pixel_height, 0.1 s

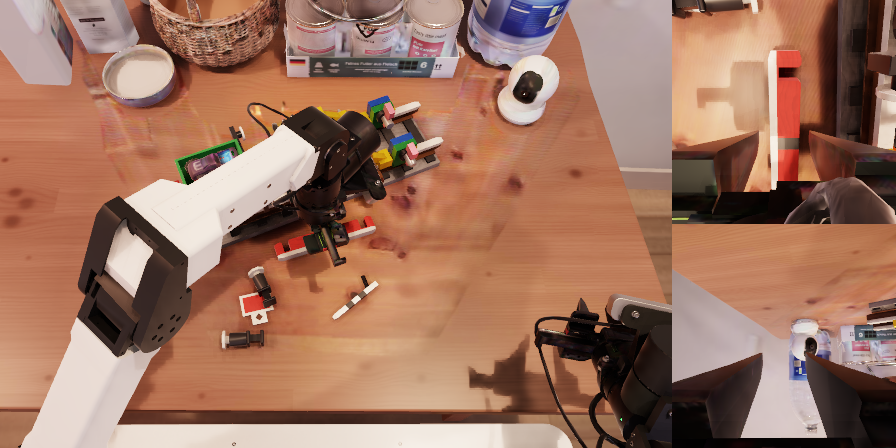R 335 635 203, 15 58 80, -98 0 19, 32. L -9 744 354, -1 100 2, -33 -2 94, 39. Camera 784, 3 90 44, 100 -3 0

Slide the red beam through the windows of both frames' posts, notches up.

R595310149500500500499 L314236027500499501501
